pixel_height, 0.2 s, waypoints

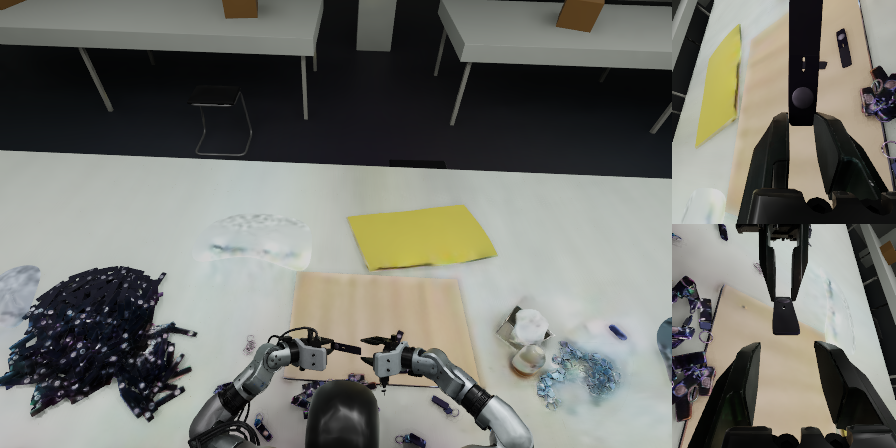R 89 856 382, -82 44 37, 1 -63 77, 37. L 2 887 404, 80 47 37, -2 63 -77, 17. Camera 1073, 1 73 69, 100 -2 0

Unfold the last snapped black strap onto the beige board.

R369349218500501499501 L327345188500499500483
